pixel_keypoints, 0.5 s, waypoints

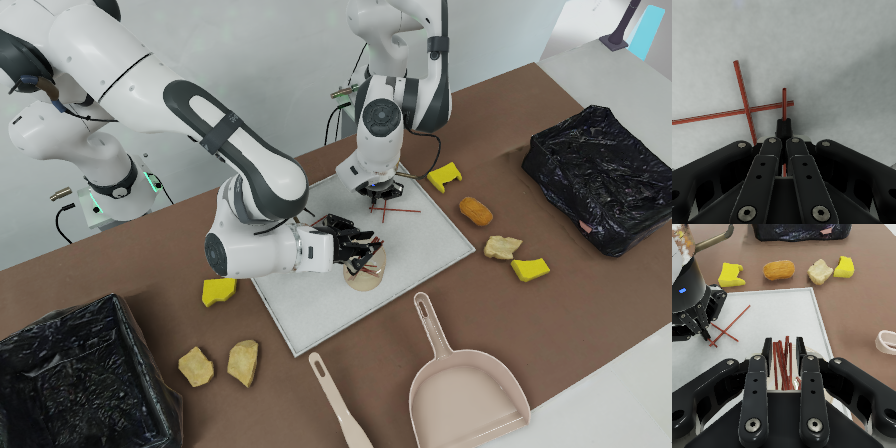R 71 35 950, 77 -5 64, 44 77 -46, 27. L 96 -63 1143, 4 37 93, -97 -22 13, 2. Camera 961, 0 -52 -85

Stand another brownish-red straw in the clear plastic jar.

R488498467527491475531519487 L543420491537456490543458491
